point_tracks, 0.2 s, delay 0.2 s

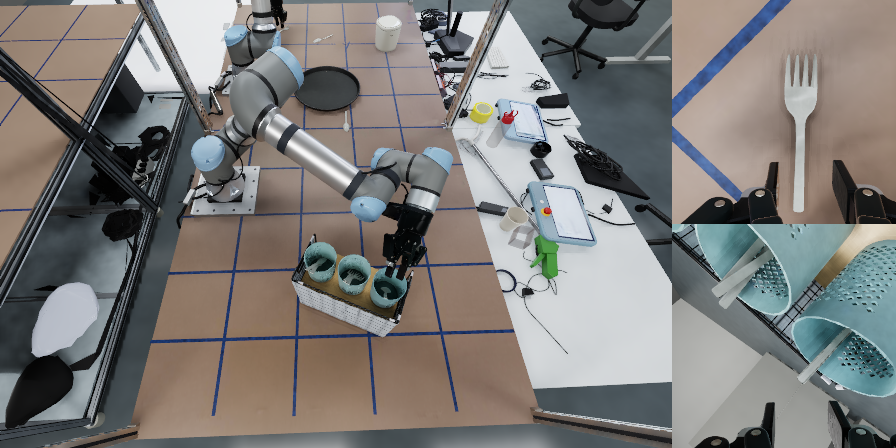R 149 126 728, -34 94 3, 79 27 55, 40. L -348 -1239 1790, 0 48 88, 76 57 -31, 40. Camera 1022, 0 -48 -88
0: (411.4, 229.3, 0.724)
1: (386.6, 271.7, 0.712)
2: (402.7, 275.9, 0.745)
10: (276.5, 2.4, 1.685)
11: (283.4, 26.4, 1.781)
12: (276.6, 22.9, 1.800)

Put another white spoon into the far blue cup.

0: (411.4, 229.0, 0.721)
1: (386.8, 271.8, 0.708)
2: (402.7, 275.7, 0.742)
10: (276.5, 2.4, 1.685)
11: (283.4, 26.4, 1.781)
12: (276.6, 23.0, 1.800)
